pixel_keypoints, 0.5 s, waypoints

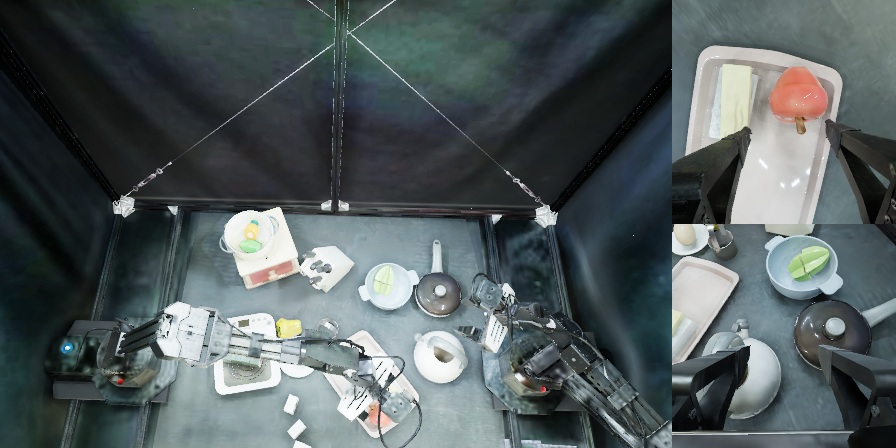R 288 211 1139, -67 6 74, 44 -77 46, 59. L 87 400 1121, 29 63 72, -63 70 -35, 59. Camera 1247, 2 -44 -90

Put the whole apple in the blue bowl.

R672642500 L529752521531805518552760520
